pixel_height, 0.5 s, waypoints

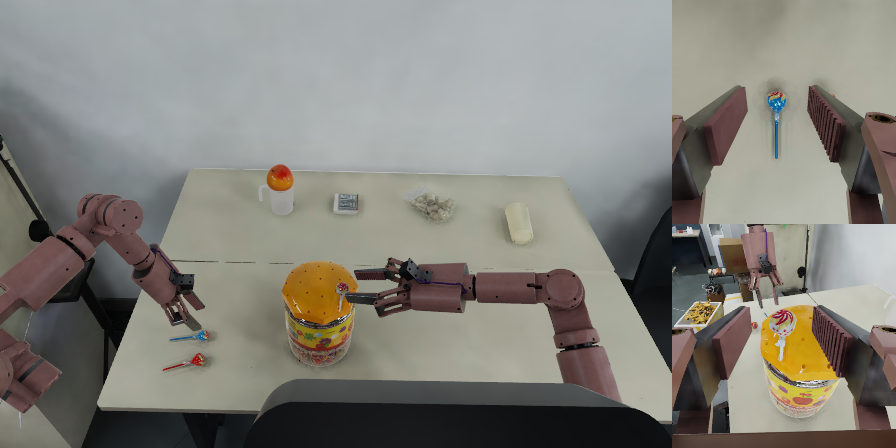R 53 654 537, -89 36 29, 30 -1 95, 46. L -279 843 604, 34 94 3, 9 0 -100, 46. Camera 935, 2 68 73, 100 -2 0

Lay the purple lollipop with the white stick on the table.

R346288266505501518491 L196316092500500500502
